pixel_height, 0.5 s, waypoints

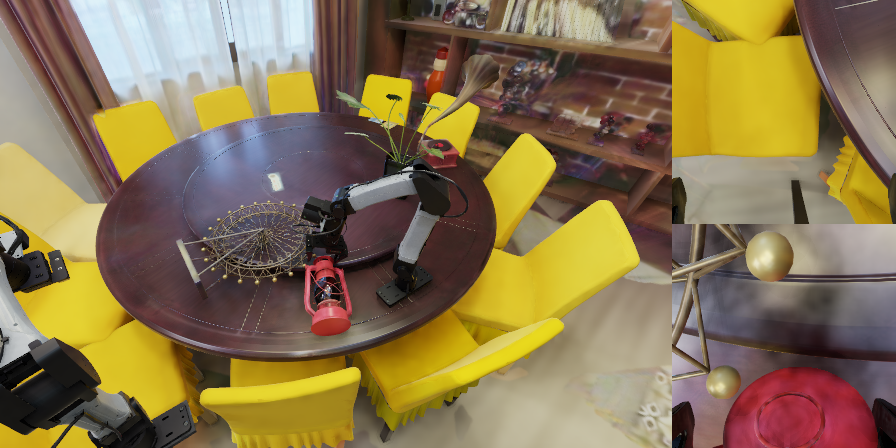R -46 767 713, -27 96 -2, 96 27 11, 86. L -627 531 416, -30 86 40, 81 2 58, 98. Camera 861, 0 65 76, 100 0 0

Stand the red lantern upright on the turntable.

R324262083497499498495 L036286330
